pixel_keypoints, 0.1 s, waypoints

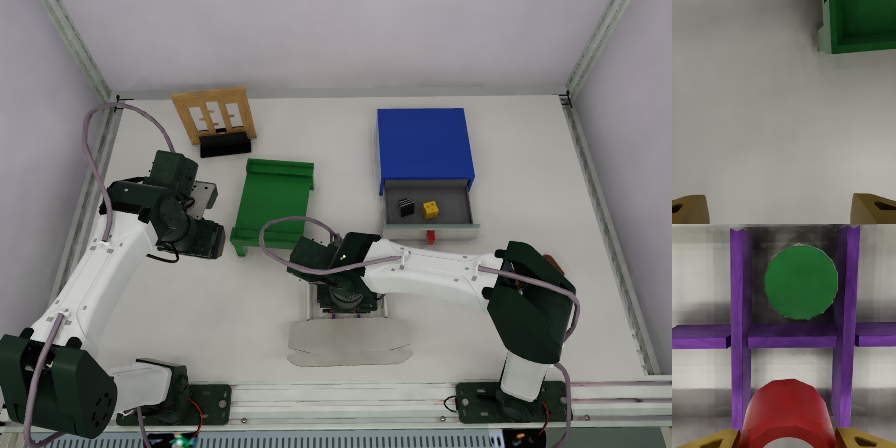R 18 144 936, -1 33 94, 100 0 1, 29. L -246 36 904, 6 26 97, 99 14 -9, 47. Camera 954, -1 -50 -87

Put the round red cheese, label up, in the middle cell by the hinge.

R511600512498620511522620510 L340505499384534499346526500
